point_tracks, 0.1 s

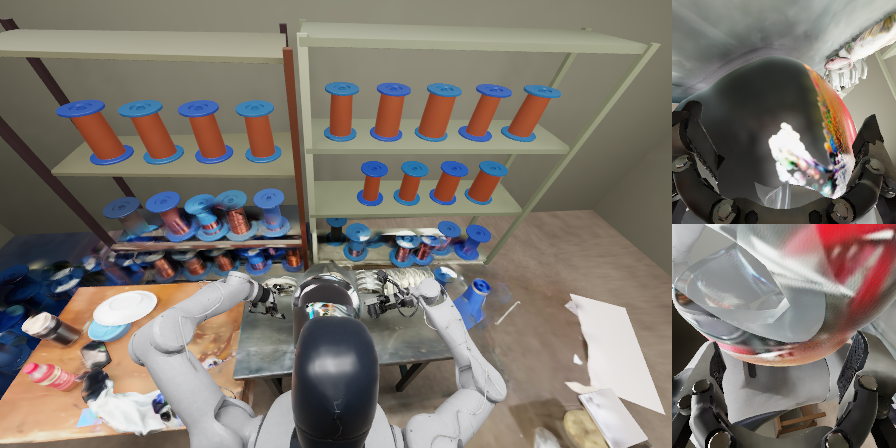R 118 325 982, -97 25 7, 20 58 79, 101. L -205 333 1077, 66 43 62, 18 -89 42, 116. Camera 1123, 3 -70 -71
0: (396.9, 300.5, 0.974)
1: (364.7, 302.5, 0.934)
2: (368.1, 312.4, 1.030)
10: (264.4, 295.1, 1.002)
11: (292.0, 286.4, 1.105)
12: (283.5, 319.1, 1.048)

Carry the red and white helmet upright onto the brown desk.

0: (393.4, 301.2, 0.977)
1: (361.3, 303.6, 0.937)
2: (364.9, 313.0, 1.032)
10: (266.9, 295.3, 1.001)
11: (294.2, 286.7, 1.104)
12: (285.8, 319.2, 1.047)
